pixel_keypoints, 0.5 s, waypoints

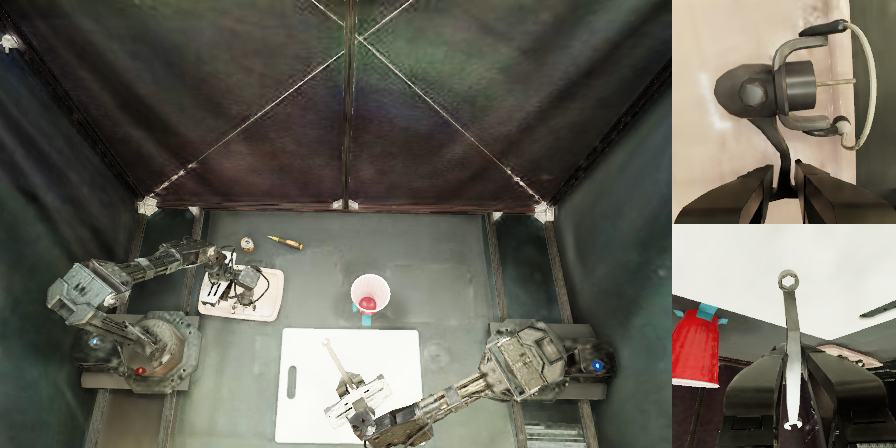R 27 365 1089, -23 -18 96, -86 49 -11, 10. L -298 195 1263, 6 63 78, -23 77 -60, 14. Camera 1239, 0 -44 -90

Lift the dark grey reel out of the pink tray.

R530764465524725471516728472 L392576465406628455407619452
